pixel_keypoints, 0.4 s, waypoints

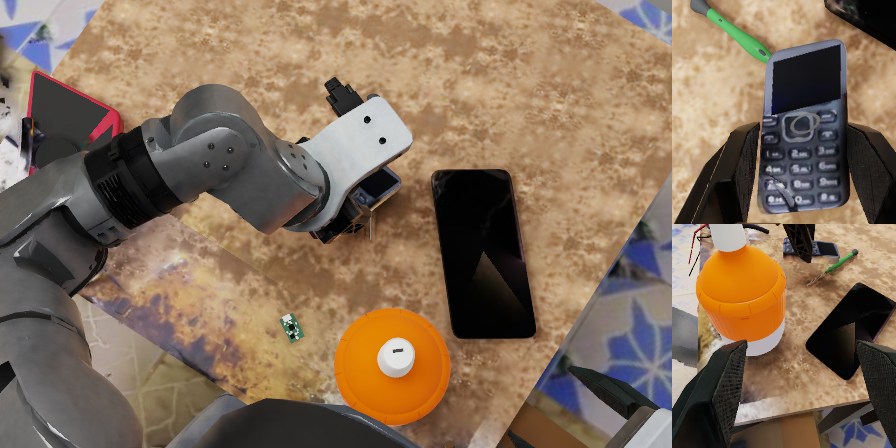R 153 134 597, -64 -49 59, 71 -67 21, 60. L 11 -27 732, 32 1 95, 58 79 -20, 45. Camera 754, 0 -28 -96

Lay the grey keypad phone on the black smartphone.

R858904500677836501747722499 L574477493615510498604481487
